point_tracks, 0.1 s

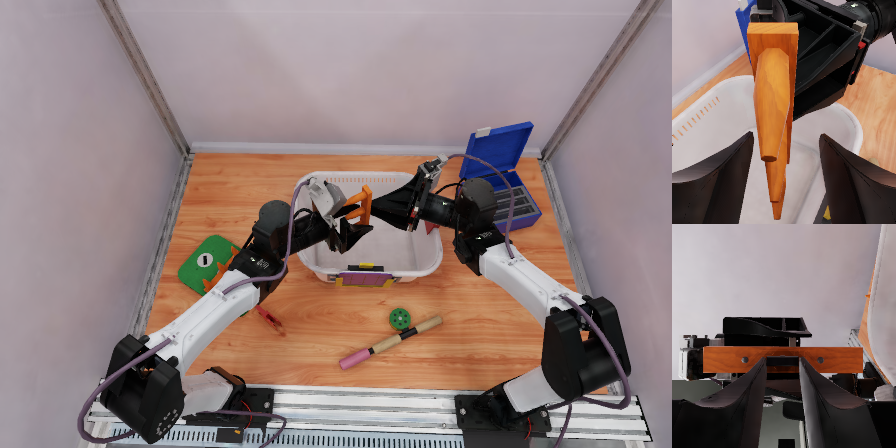R 84 -36 790, -93 -31 20, 1 50 86, 25. L 50 -14 790, 89 -39 25, 46 75 -47, 52. Camera 970, -1 -51 -86
0: (435.0, 224.7, 0.766)
1: (378.2, 200.1, 0.770)
2: (376.4, 212.2, 0.809)
10: (307.2, 240.8, 0.760)
11: (369.5, 230.6, 0.773)
12: (352.1, 204.3, 0.807)

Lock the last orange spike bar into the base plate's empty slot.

0: (435.0, 224.6, 0.766)
1: (377.6, 203.6, 0.781)
2: (376.9, 208.9, 0.798)
10: (307.7, 235.5, 0.749)
11: (370.9, 223.3, 0.758)
12: (352.7, 196.3, 0.790)
